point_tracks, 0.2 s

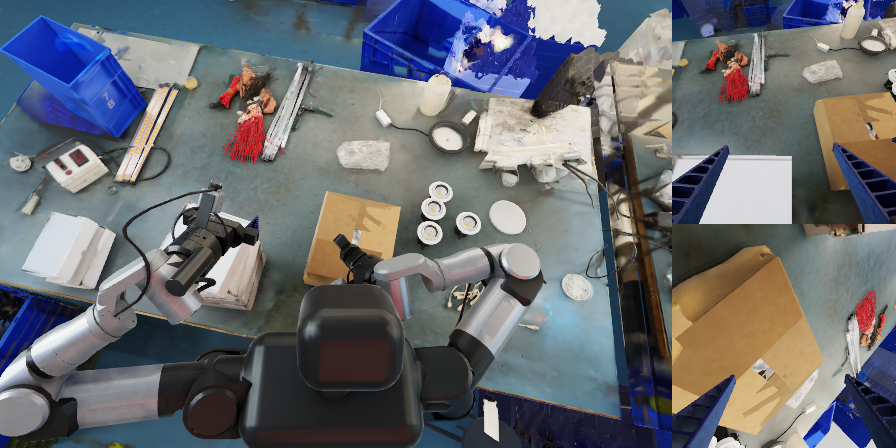R 28 85 996, -37 -13 92, -60 -72 -34, 102. L -239 -30 823, 20 -51 84, 96 29 -5, 102. Camera 1213, 2 -39 -92
0: (364.4, 263.1, 0.886)
1: (357.9, 267.8, 1.017)
2: (333.1, 238.4, 0.975)
10: (210.9, 239.2, 0.723)
11: (260.2, 218.9, 0.821)
12: (211.9, 204.3, 0.826)

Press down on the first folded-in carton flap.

0: (365.9, 262.7, 0.881)
1: (359.0, 266.9, 1.013)
2: (334.1, 237.2, 0.968)
10: (210.9, 239.1, 0.723)
11: (260.3, 218.9, 0.821)
12: (211.7, 204.2, 0.827)
